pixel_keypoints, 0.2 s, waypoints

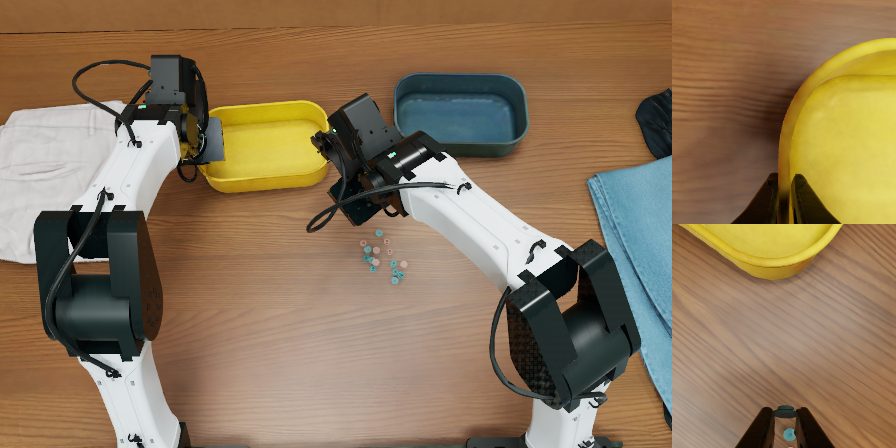R 32 -47 887, -19 6 98, 76 -62 19, 10. L -222 -124 960, -4 -3 100, 99 -10 3, 4. Camera 905, 0 -35 -94

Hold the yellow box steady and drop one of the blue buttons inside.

R505396503478405501492392499 L348374500371385500358387500
